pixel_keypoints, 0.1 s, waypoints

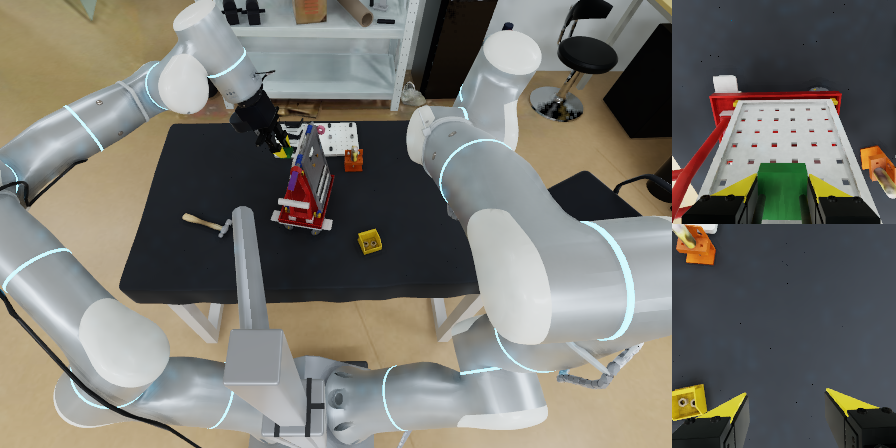R 281 -138 947, -5 39 92, 98 -14 11, 48. L -139 -201 993, 38 58 72, 21 -81 54, 30. Camera 965, 2 -55 -84

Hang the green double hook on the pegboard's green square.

R624380501593424500621418501 L428339500452386492450395508
